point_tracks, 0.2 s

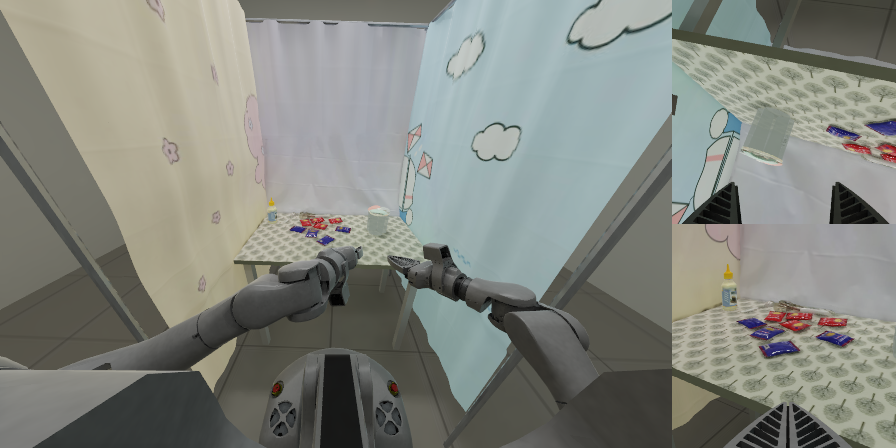R 195 126 673, -48 -12 87, 87 -20 45, 0. L 47 91 630, 30 -6 95, -93 17 31, 62. Base. Camera 588, 2 -89 -45
0: (419.5, 270.3, 0.569)
1: (388.5, 259.8, 0.669)
2: (392.6, 258.3, 0.678)
10: (339.9, 259.7, 0.515)
11: (338.6, 252.7, 0.642)
12: (362.0, 249.6, 0.617)
base: (0.000, 0.000, 0.000)

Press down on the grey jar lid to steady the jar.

0: (419.4, 270.3, 0.569)
1: (388.4, 259.8, 0.669)
2: (392.6, 258.3, 0.678)
10: (339.9, 259.7, 0.516)
11: (338.5, 252.7, 0.642)
12: (362.1, 249.5, 0.617)
base: (0.009, 0.000, -0.005)
